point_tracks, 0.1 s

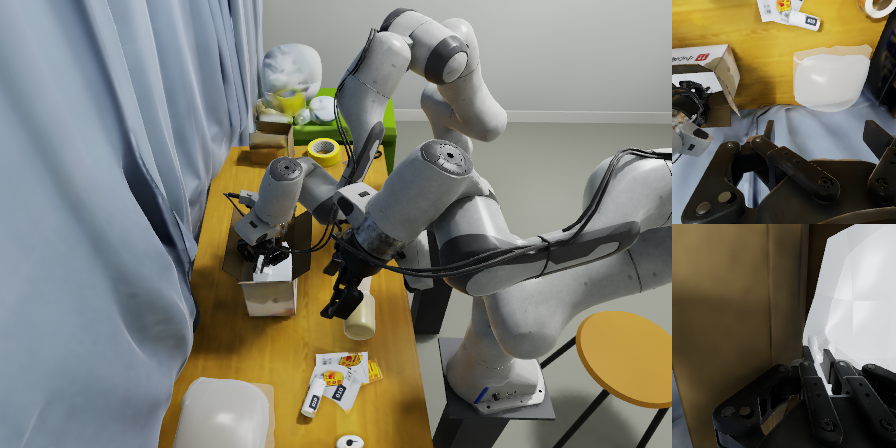R -200 112 1235, -28 67 69, 96 18 21, 15. L -16 123 828, -47 61 64, -4 71 -70, 87. Camera 1084, 0 -69 -72
0: (267.0, 237.5, 1.152)
1: (251.9, 266.3, 1.231)
2: (265.2, 268.5, 1.238)
10: (361.1, 255.5, 0.751)
11: (324.8, 321.1, 0.790)
12: (328.1, 270.6, 0.865)

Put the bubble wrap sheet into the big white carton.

0: (267.1, 237.3, 1.152)
1: (254.8, 266.6, 1.233)
2: (262.6, 267.8, 1.237)
